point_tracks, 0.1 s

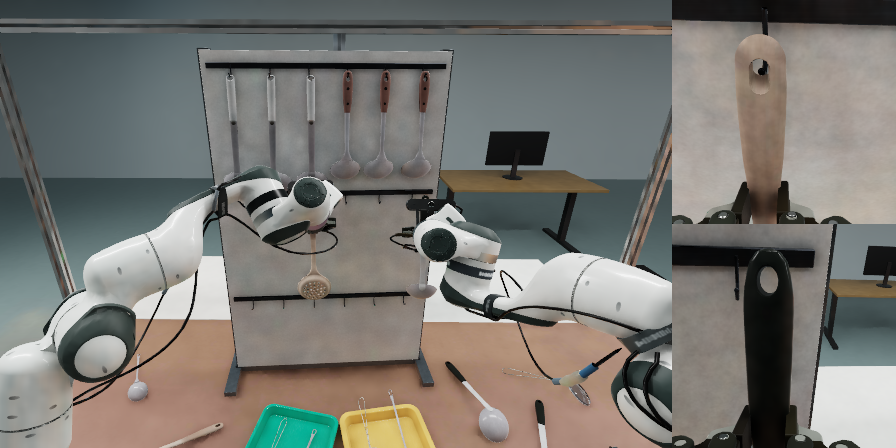R 261 18 1105, 15 -8 99, 99 1 -15, 24. L -69 18 1116, -5 24 97, 100 -4 6, 20. Camera 1057, 0 -92 -38
0: (428.0, 234.4, 0.987)
1: (416.6, 230.1, 1.108)
2: (431.9, 230.3, 1.102)
10: (312.2, 220.1, 0.999)
11: (319.5, 229.7, 1.117)
12: (306.1, 230.3, 1.115)

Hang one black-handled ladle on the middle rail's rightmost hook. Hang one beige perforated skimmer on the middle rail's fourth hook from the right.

0: (424.6, 233.5, 0.991)
1: (417.7, 229.9, 1.111)
2: (424.6, 230.0, 1.108)
10: (312.2, 220.1, 0.999)
11: (316.2, 229.9, 1.116)
12: (309.4, 230.1, 1.115)
